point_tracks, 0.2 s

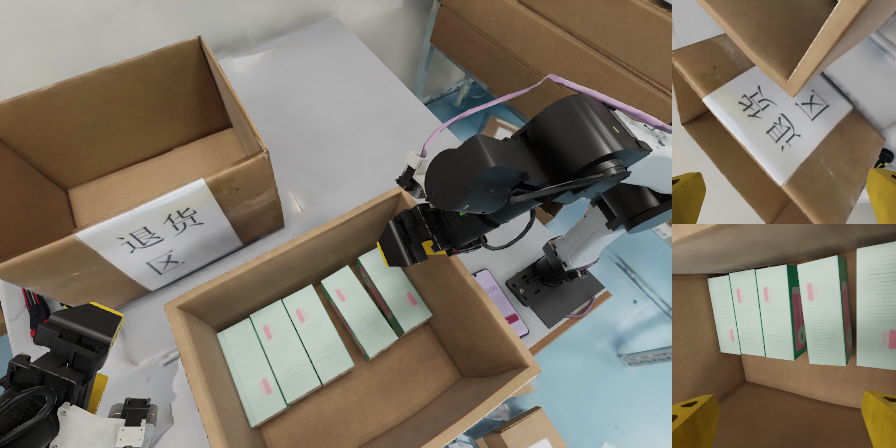R 102 39 496, -50 45 74, 80 -10 60, 73. L -256 142 386, 8 -25 96, -38 89 26, 83. Camera 777, 0 -47 -88
0: (475.6, 211.0, 0.407)
1: (384.7, 256.4, 0.468)
2: (429.2, 246.6, 0.524)
10: (-8.6, 447.5, 0.270)
11: (94.2, 388.5, 0.400)
12: (113.5, 315.1, 0.373)

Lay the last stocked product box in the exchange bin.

0: (525.9, 165.0, 0.399)
1: (419.2, 206.8, 0.449)
2: (456.6, 212.1, 0.511)
10: (-8.9, 447.8, 0.270)
11: (94.2, 388.5, 0.400)
12: (113.4, 315.3, 0.372)
